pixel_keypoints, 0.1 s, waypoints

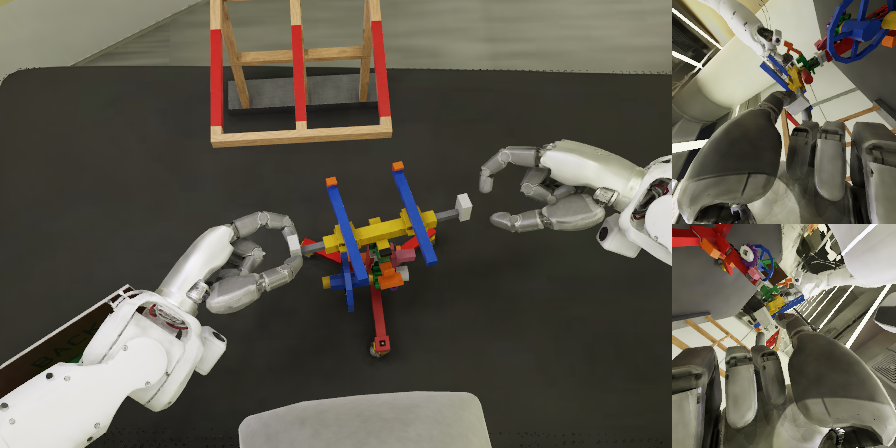R 189 -26 817, -84 38 40, 25 91 -34, 29, tips -50 -72 197, -46 -107 197, -28 -73 100, -8 -77 94, 10 -85 84. L -50 31 813, 95 -7 30, -23 -82 52, 18, tips -46 79 192, -46 106 190, -28 77 99, -7 79 94, 11 85 83. Camera 1015, 0 -32 -95

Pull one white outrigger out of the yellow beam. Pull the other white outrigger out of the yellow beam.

R754408500649440501663500500t500499500i500501500m500500500 L356530505456521498459537504t500499500i500500500m500500500r500500500
